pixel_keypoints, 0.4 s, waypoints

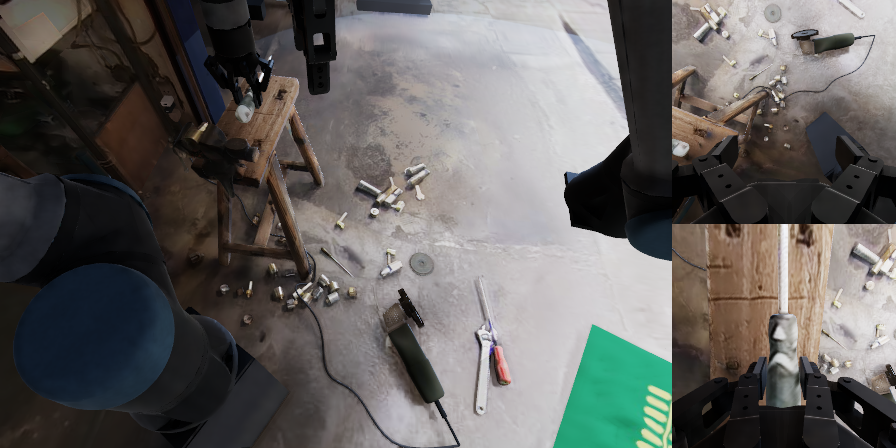R -185 -265 679, 0 55 84, 99 10 -6, 29. L -28 -179 359, 0 57 82, 22 80 -55, 85. Camera 506, 0 -55 -83

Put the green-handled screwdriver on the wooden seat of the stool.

R382258571395335559403336562
